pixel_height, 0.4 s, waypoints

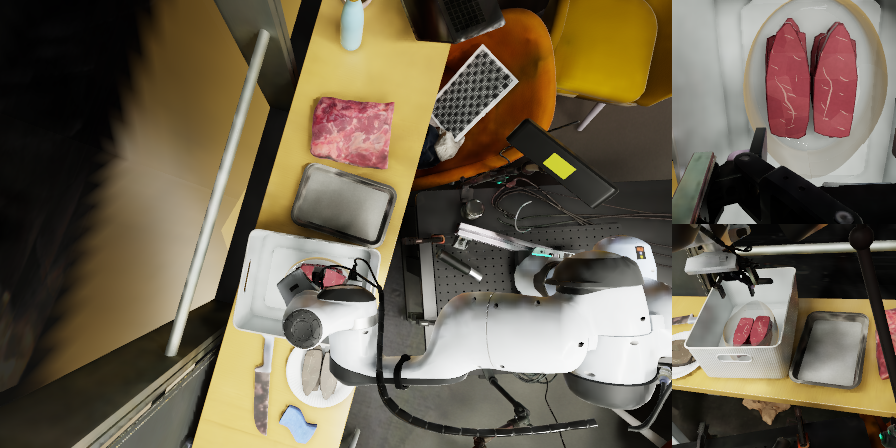R -57 966 -154, 1 100 1, -17 2 -99, 89. Camera 1175, 0 100 3, 100 0 0

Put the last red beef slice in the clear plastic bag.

R316294210499500501499
